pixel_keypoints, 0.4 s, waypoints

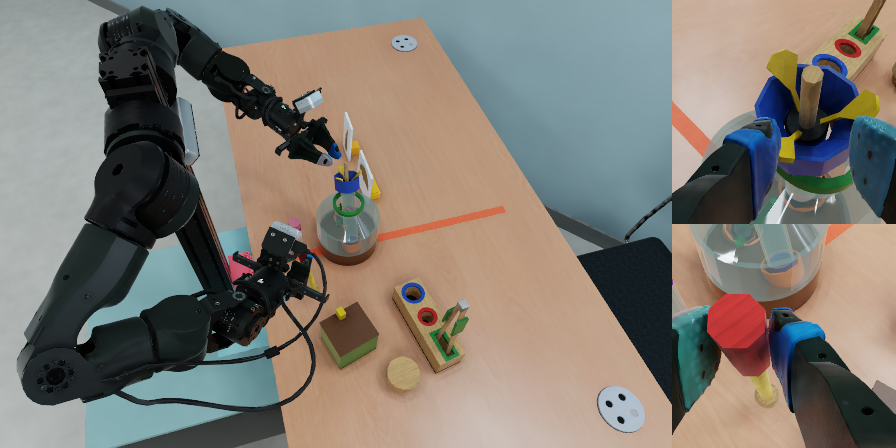R -57 52 797, 41 -39 83, 89 38 -26, 16. L -9 -134 952, 78 61 -13, -52 52 -67, 24. Camera 922, 0 -57 -82

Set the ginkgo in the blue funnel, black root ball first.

R429600500461543497472550503 L445350510485404502496391502
